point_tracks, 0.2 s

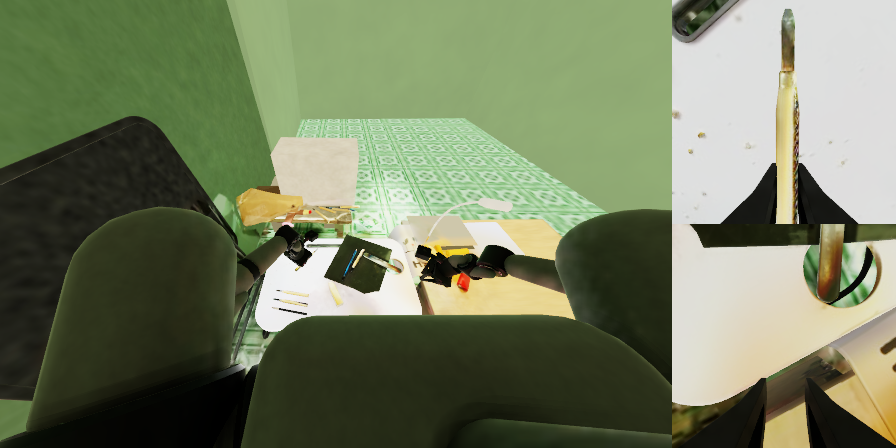R 319 189 684, -38 48 79, 47 -64 61, 23. L -136 158 799, 15 53 84, 79 44 -42, 11. Base. Camera 726, 0 -69 -72
0: (452.5, 265.8, 0.589)
1: (422.8, 280.8, 0.670)
2: (424.9, 271.2, 0.697)
10: (294.6, 249.7, 0.699)
11: (306.7, 263.2, 0.792)
12: (301.4, 259.3, 0.806)
base: (0.000, 0.000, 0.000)

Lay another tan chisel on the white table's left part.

0: (452.4, 265.8, 0.589)
1: (422.7, 280.9, 0.670)
2: (424.9, 271.1, 0.697)
10: (293.4, 250.6, 0.706)
11: (304.8, 263.1, 0.802)
12: (301.5, 260.7, 0.811)
base: (0.000, 0.000, 0.001)
